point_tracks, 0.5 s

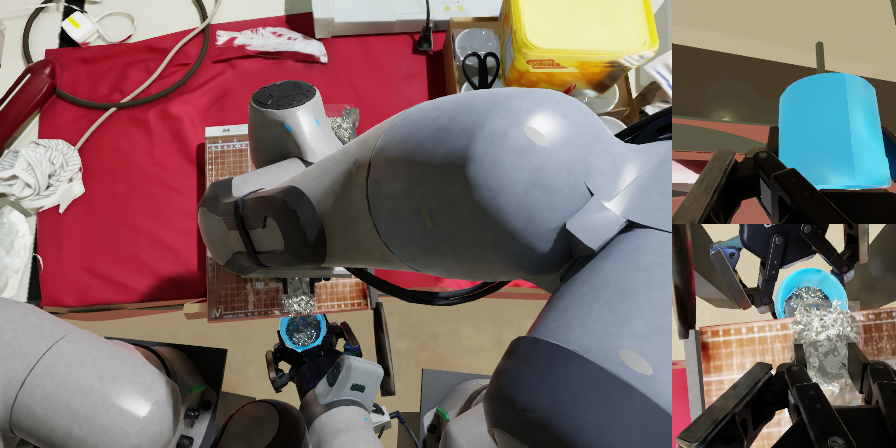R -55 92 846, 0 67 74, -100 1 -1, 35. L -54 168 912, -27 -46 85, -93 34 -11, 72. Camera 907, 0 -32 -95
0: (295.0, 232.6, 0.757)
1: (317.5, 284.9, 0.847)
2: (280.7, 285.3, 0.846)
10: (321.0, 378.7, 0.810)
11: (276.1, 337.7, 0.907)
12: (329.3, 317.3, 0.917)

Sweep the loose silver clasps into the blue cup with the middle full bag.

0: (278.7, 165.9, 0.778)
1: (292.7, 224.2, 0.867)
2: (279.6, 224.7, 0.867)
10: (313.9, 379.5, 0.810)
11: (281.5, 334.0, 0.909)
12: (311.4, 322.5, 0.914)
